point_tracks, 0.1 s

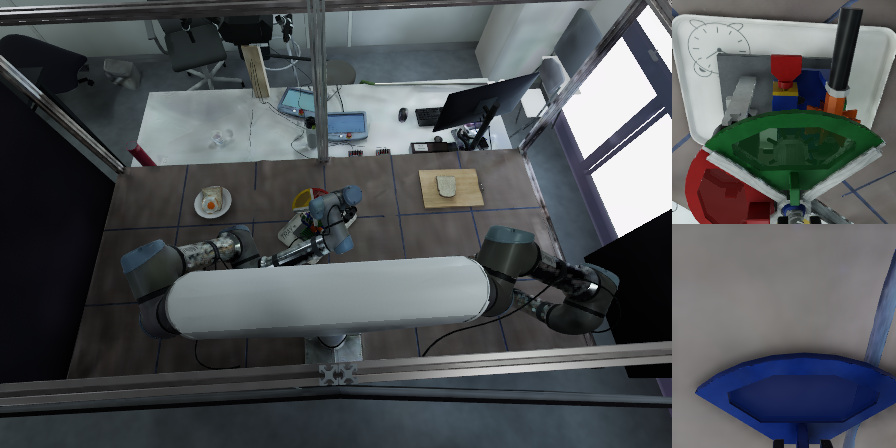R 540 249 1665, -50 40 77, 8 90 -42, 27. L -65 -80 1518, -41 9 91, -58 74 -34, 16. Camera 1651, 0 -42 -91
0: (464.5, 267.0, 1.572)
1: (444.3, 269.7, 1.675)
2: (446.4, 279.0, 1.655)
10: (332.3, 202.4, 1.409)
11: (319.2, 209.2, 1.512)
12: (324.0, 203.4, 1.524)

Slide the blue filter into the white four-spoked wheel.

0: (464.1, 267.3, 1.576)
1: (443.9, 269.9, 1.678)
2: (445.9, 279.3, 1.658)
10: (332.3, 202.4, 1.409)
11: (319.3, 209.2, 1.512)
12: (324.0, 203.4, 1.524)
